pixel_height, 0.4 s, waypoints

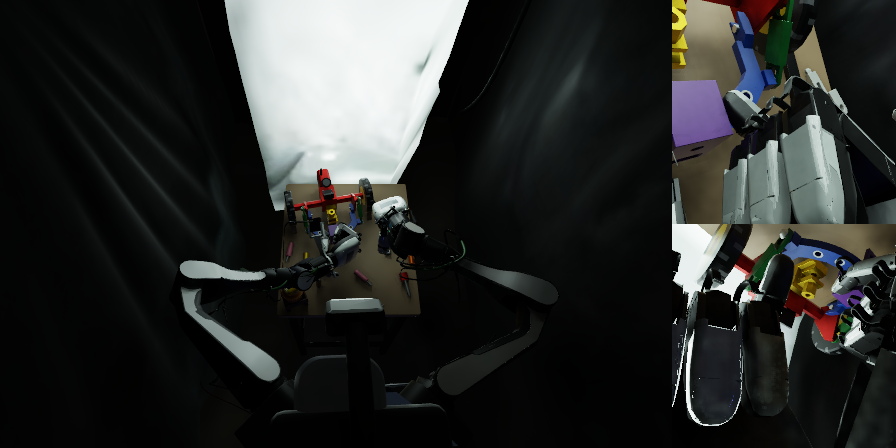R 146 1015 530, -55 83 -6, -3 -9 -100, 65, tips 47 118 64, 48 28 72, 27 74 -2, 39 71 -18, 48 69 -36. L 6 1083 584, -14 71 69, 98 -2 21, 32, tips 32 -108 65, 36 -40 72, 25 -74 9, 40 -72 -4, 57 -69 -15. Camera 1163, 1 87 49, 100 -1 0

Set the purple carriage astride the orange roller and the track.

R383235149500500500505t500500500i500500500r500500500l500500500 L336230084501502498468t500500500i500500500
